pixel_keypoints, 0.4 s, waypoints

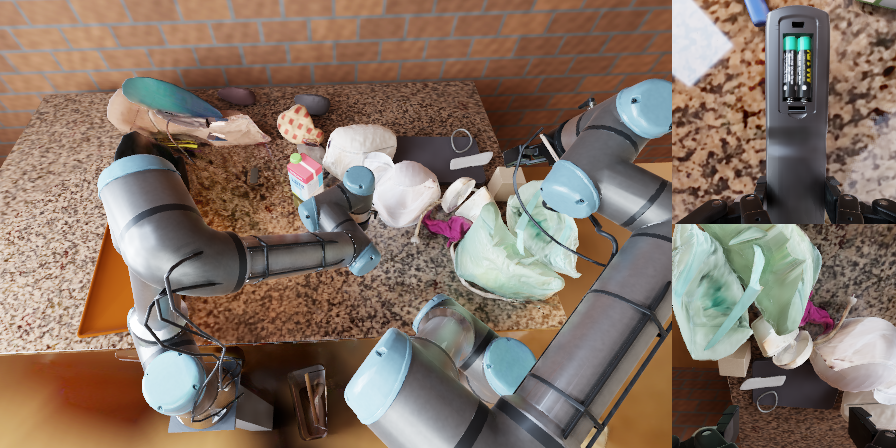R 414 -134 772, 1 5 100, -100 6 0, 88. L 56 60 1099, 0 53 85, 46 -75 47, 48. Camera 1010, -1 -54 -84

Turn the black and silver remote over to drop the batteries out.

L471524462471548458470560473
